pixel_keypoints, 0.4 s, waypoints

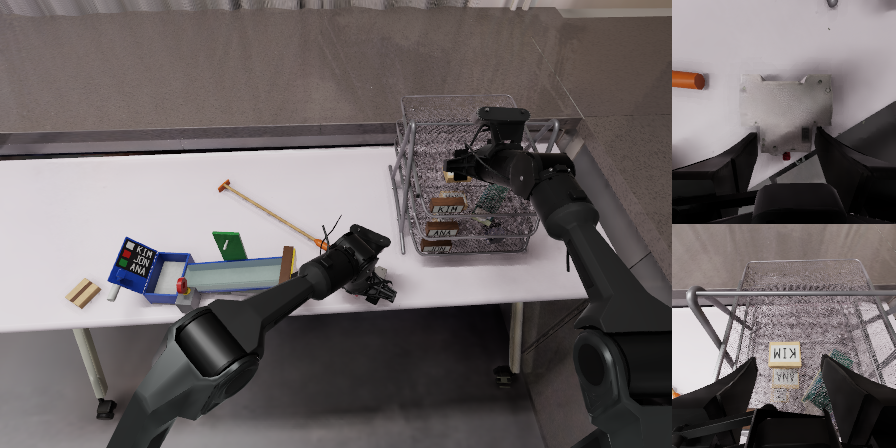R 262 -120 737, -5 -25 97, 100 -4 4, 67. L 49 133 822, 10 39 92, 88 40 -27, 60. Camera 773, 1 -58 -82

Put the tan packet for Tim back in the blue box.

R667416499615406500663405499 L522569495543608495506580497
